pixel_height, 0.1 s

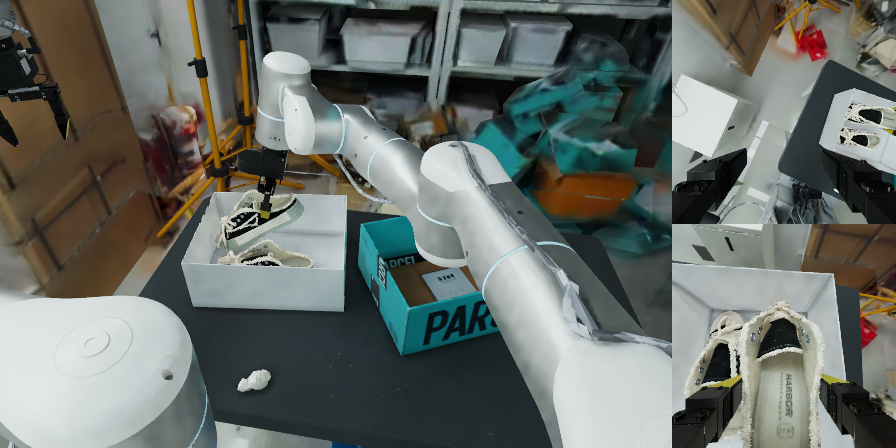R -174 671 910, -21 98 0, 2 0 100, 71. L -579 405 775, 3 100 1, 96 -3 28, 84. Camera 830, 0 63 78, 100 0 0

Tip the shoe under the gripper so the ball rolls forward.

R275210147500500502459 L039138425
